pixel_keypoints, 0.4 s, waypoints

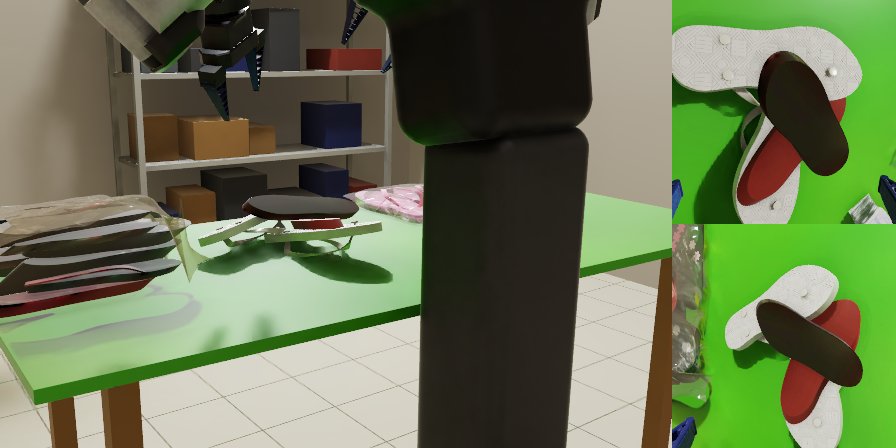R 53 -306 1316, -56 81 18, 70 34 63, 103. L -155 -200 1182, 4 79 61, 36 -58 73, 103. Camera 347, 0 -97 -23

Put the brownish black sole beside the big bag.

R567161500 L447271569444355557445394547
